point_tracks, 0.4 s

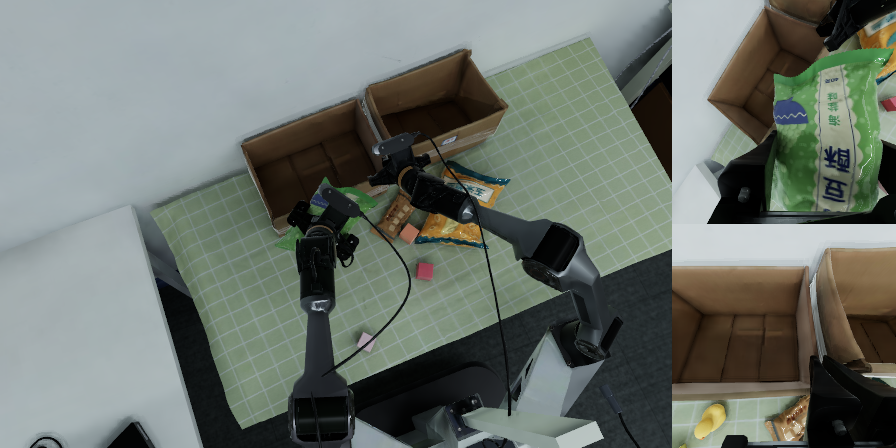R 121 -148 1254, -26 -38 89, 92 -38 11, 7. L -23 1 1120, 4 -21 98, 82 56 9, 92. Camera 1312, 0 -29 -96
0: (407.6, 176.2, 1.148)
1: (382.8, 162.6, 1.253)
2: (393.3, 158.4, 1.256)
10: (321.0, 237.9, 1.003)
11: (347.1, 239.6, 1.125)
12: (302.7, 209.2, 1.116)

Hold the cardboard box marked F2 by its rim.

0: (407.6, 176.2, 1.148)
1: (383.7, 162.3, 1.253)
2: (392.5, 158.8, 1.256)
10: (283.2, 194.4, 1.002)
11: (316.1, 193.3, 1.121)
12: (276.9, 157.8, 1.104)
